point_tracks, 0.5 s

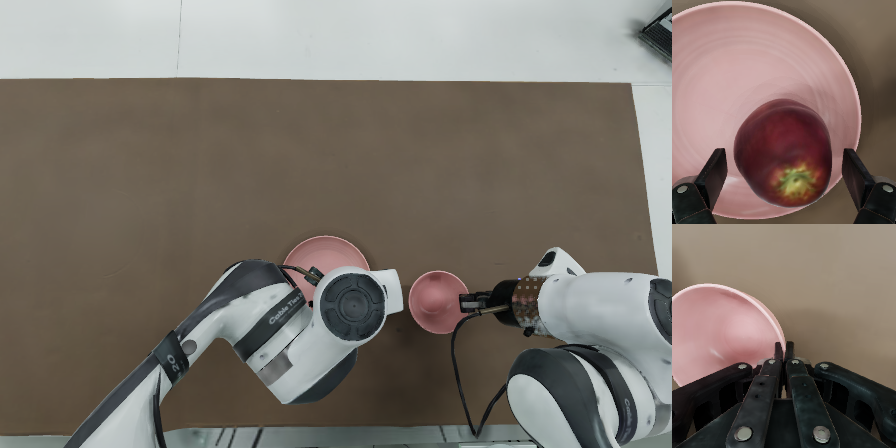R 255 148 655, -24 17 96, 97 -4 25, 4. L 3 143 682, -4 17 98, 81 59 -7, 83. Camera 759, 2 -15 -99
0: (511.5, 303.0, 0.540)
1: (460.9, 300.1, 0.652)
2: (471.5, 299.0, 0.658)
10: (340.8, 296.6, 0.564)
11: (358.2, 309.4, 0.679)
12: (317.4, 278.9, 0.686)

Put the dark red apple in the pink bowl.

0: (511.5, 303.1, 0.540)
1: (461.7, 300.1, 0.653)
2: (470.7, 299.2, 0.658)
10: (339.2, 296.5, 0.580)
11: (356.9, 307.7, 0.694)
12: (318.2, 279.0, 0.702)
